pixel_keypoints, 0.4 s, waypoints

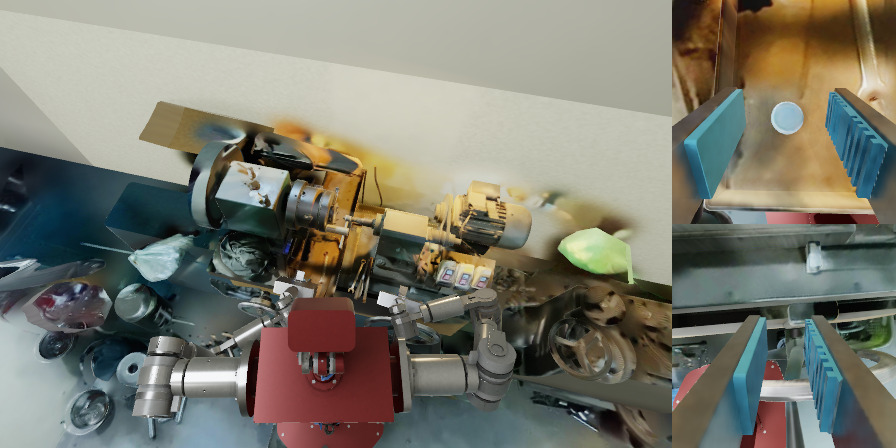R 243 284 1357, 21 13 97, 94 25 -23, 20. L -130 225 1441, 12 -7 99, 97 21 -10, 44. Camera 1406, 0 -48 -88

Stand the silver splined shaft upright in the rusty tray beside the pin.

R563617500560612499568614501 L460594480475587481457581482
